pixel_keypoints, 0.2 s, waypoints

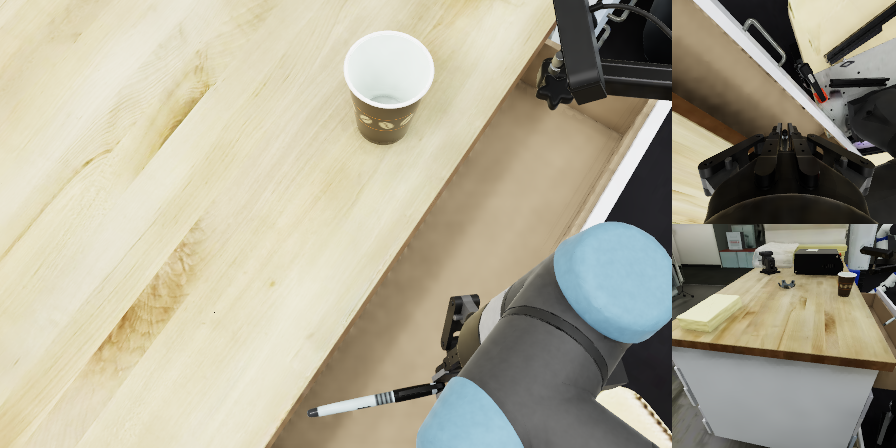R 108 150 746, -24 40 88, 18 91 -37, 9. Camera 963, 0 -38 -93

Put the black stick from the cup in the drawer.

R664694524608727518613758523
